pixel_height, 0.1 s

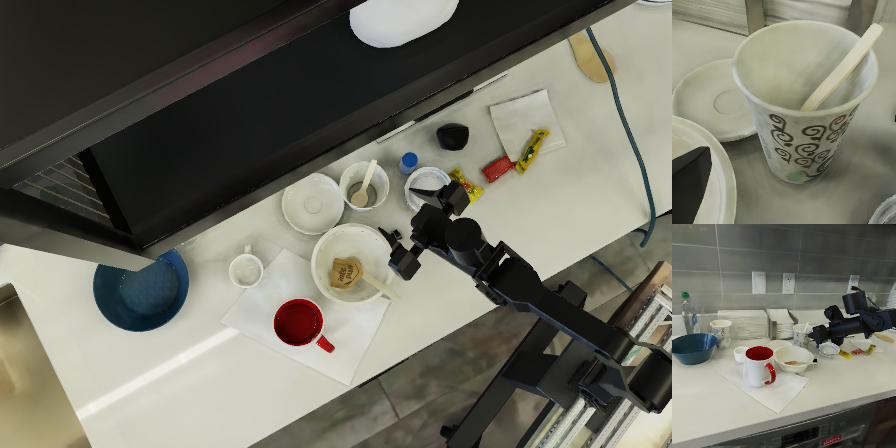R 115 1238 191, -69 49 54, 62 1 78, 86. Camera 1358, 0 99 14, 100 0 0

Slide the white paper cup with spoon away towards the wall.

R395210114500500500500
